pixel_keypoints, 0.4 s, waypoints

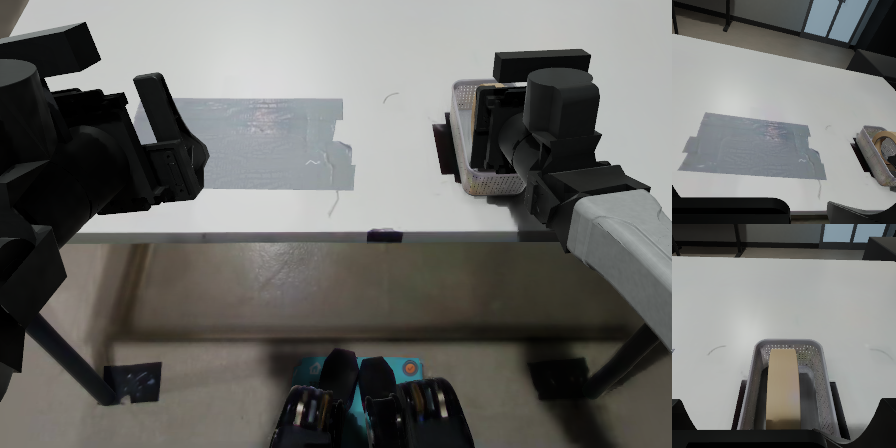R 213 -109 740, -3 -52 85, 100 -4 1, 50. L -159 -59 524, 18 -53 83, 96 -8 -25, 73. Camera 611, -1 -58 -81

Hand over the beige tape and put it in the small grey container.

R736429326661361352731357351 L263510499377396498285413501
